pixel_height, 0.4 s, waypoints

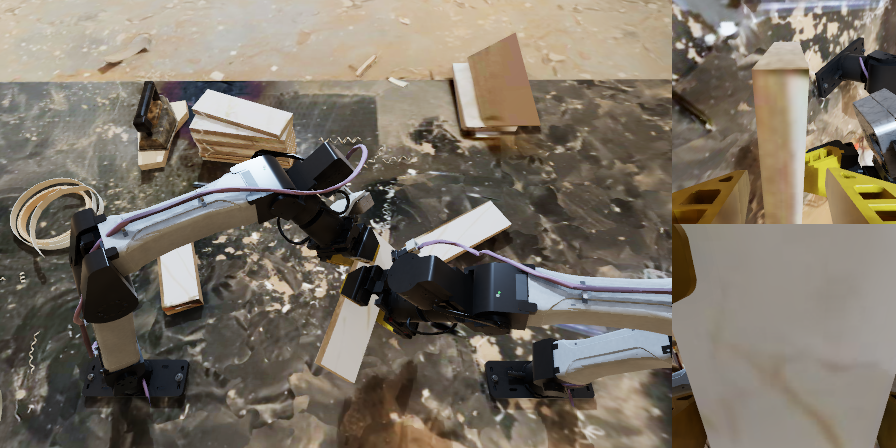R 38 662 244, -68 69 25, 65 72 -25, 79. L 37 640 317, 63 74 -24, 70 -67 -26, 40. Camera 859, -1 85 52, 100 1 0

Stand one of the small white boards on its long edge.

R363303197500500500487 L365262210500498500499
